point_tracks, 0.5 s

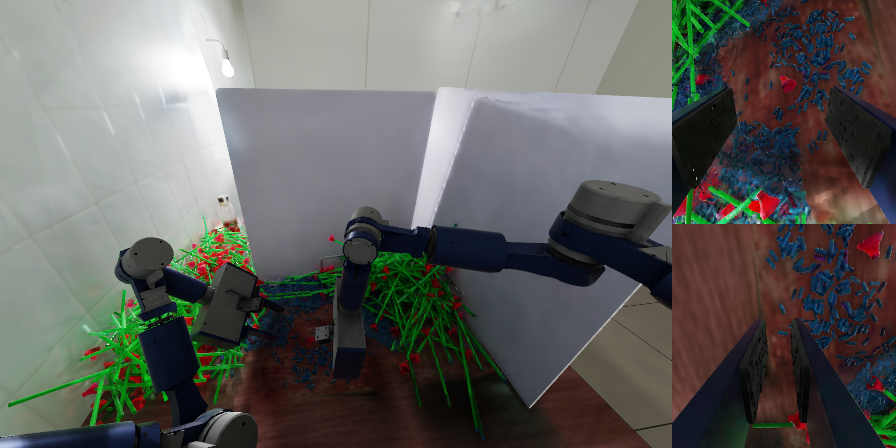R 7 292 491, -10 85 52, -1 -53 85, 15. L -147 240 556, 64 54 55, 0 71 -70, 60. Base. Camera 596, -1 -87 -49
0: (345.8, 325.7, 0.429)
1: (339.3, 368.6, 0.476)
2: (339.0, 351.7, 0.506)
10: (231.7, 305.6, 0.491)
11: (272.3, 340.0, 0.528)
12: (278.3, 306.8, 0.584)
base: (0.000, 0.000, 0.000)

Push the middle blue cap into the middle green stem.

0: (345.8, 325.7, 0.429)
1: (339.3, 368.5, 0.477)
2: (339.0, 351.8, 0.506)
10: (231.7, 305.6, 0.491)
11: (272.3, 340.2, 0.528)
12: (278.4, 306.7, 0.585)
base: (0.025, 0.004, -0.003)
